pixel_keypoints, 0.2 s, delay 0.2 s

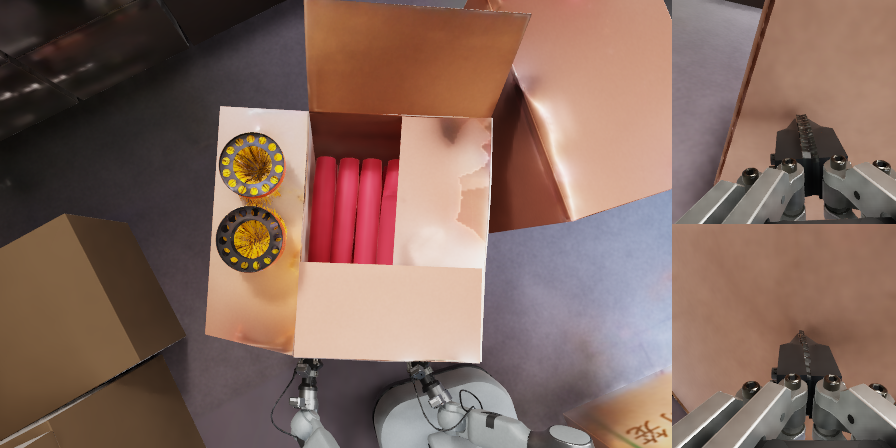R 248 421 1368, -44 -78 43, 77 -58 -27, 0. L -85 406 1366, 7 -90 43, 92 -12 -38, 0. Camera 1794, 0 -8 -100

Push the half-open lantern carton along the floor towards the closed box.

R586720506565677511568673511 L480721504481669510476670510
